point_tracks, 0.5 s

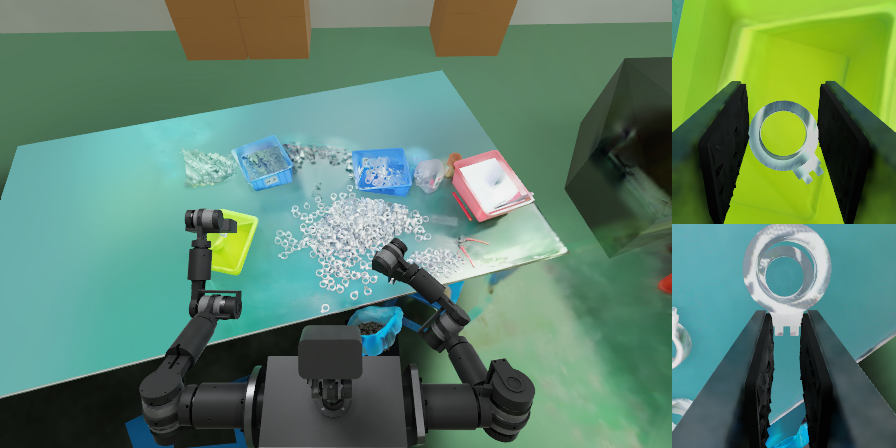R 216 213 1400, 7 48 88, 90 35 -27, 9. L -441 22 1423, 1 12 99, 100 0 -1, 28. Camera 1338, -2 -55 -83
0: (394.6, 268.0, 1.295)
1: (388.8, 278.2, 1.404)
2: (396.0, 281.2, 1.396)
10: (211.9, 226.0, 1.304)
11: (228.8, 229.6, 1.422)
12: (216.6, 229.7, 1.423)

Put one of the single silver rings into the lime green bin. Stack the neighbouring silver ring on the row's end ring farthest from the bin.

0: (395.0, 268.5, 1.296)
1: (390.0, 278.9, 1.404)
2: (395.9, 281.4, 1.398)
10: (221.0, 242.0, 1.398)
11: (235.7, 244.2, 1.516)
12: (225.3, 244.2, 1.517)
